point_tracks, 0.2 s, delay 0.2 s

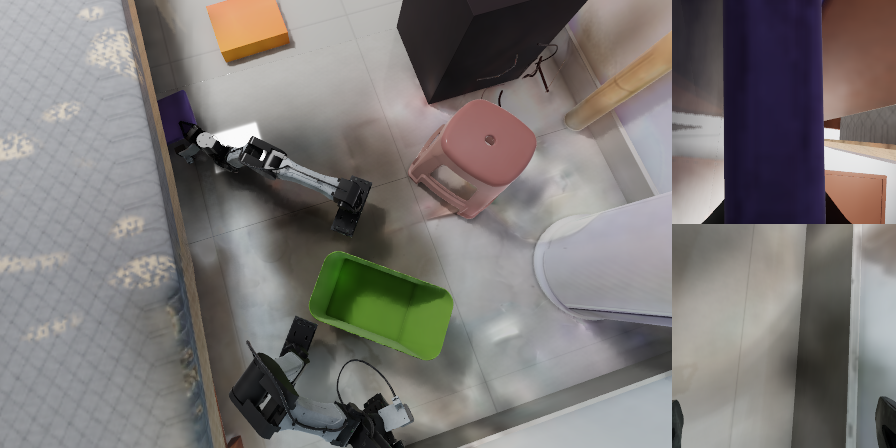R 165 573 884, 64 38 67, 34 64 -69, 94. L -586 -379 1193, -77 -62 13, -9 -9 -99, 24. Camera 1180, 0 -19 -98
0: (369.8, 426.6, 0.804)
1: (384.7, 403.3, 0.923)
2: (403.5, 446.6, 0.844)
10: (206.6, 144.3, 1.177)
11: (180.9, 123.6, 1.171)
12: (187.5, 128.2, 1.215)

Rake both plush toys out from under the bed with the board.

0: (369.8, 426.7, 0.804)
1: (384.8, 403.3, 0.923)
2: (403.7, 446.8, 0.844)
10: (205.4, 152.7, 1.200)
11: (177.0, 142.8, 1.205)
12: (180.1, 144.3, 1.225)
